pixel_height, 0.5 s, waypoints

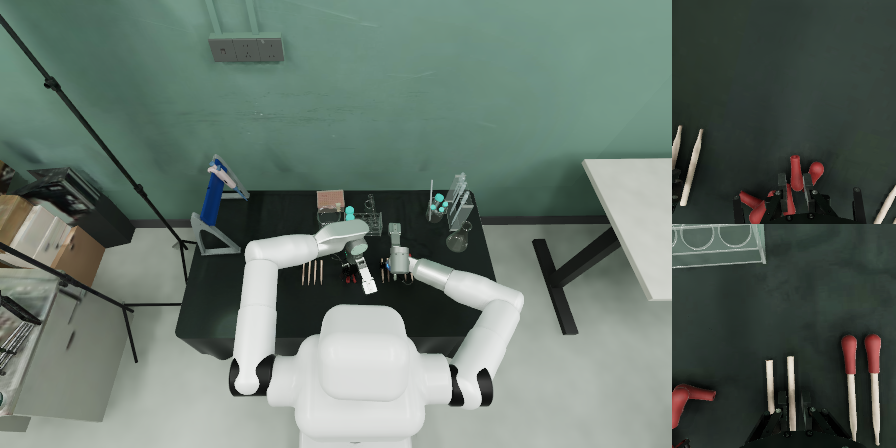R 194 1262 583, 1 94 35, 100 0 -3, 16. L 57 1248 544, 3 100 -6, -92 0 -40, 18. Camera 1283, -1 85 53, 100 1 0

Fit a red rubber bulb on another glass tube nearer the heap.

R389268009499500499484 L354278012500500500499
